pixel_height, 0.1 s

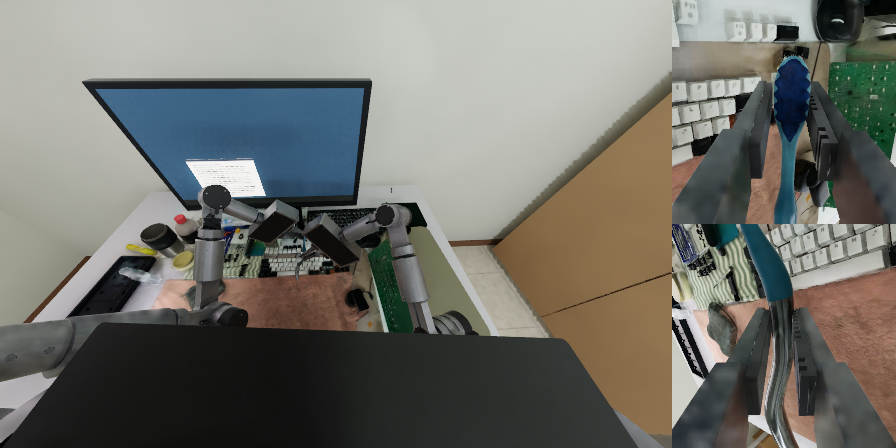R -95 524 319, -69 72 9, 68 68 -25, 10. L -97 534 403, 69 70 15, 71 -71 4, 16. Base. Head 0 50. Camera 666, 1 75 66, 100 -1 0

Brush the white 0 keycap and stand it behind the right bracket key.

R305256142499501499490 L307237132500500500484 B500500500
